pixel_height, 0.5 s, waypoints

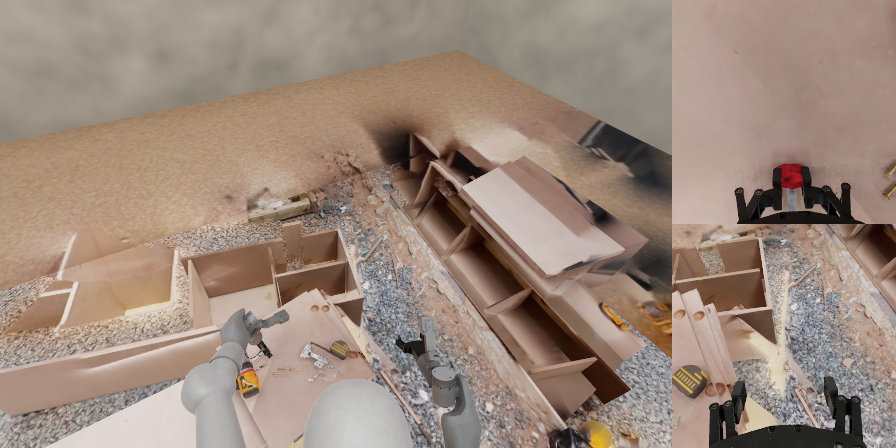R 272 1099 530, -11 58 81, 99 0 13, 70. L -257 1347 598, 13 98 12, 66 0 -75, 18. Camera 1403, 1 72 69, 100 -2 0

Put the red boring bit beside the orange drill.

L261352054499500501482
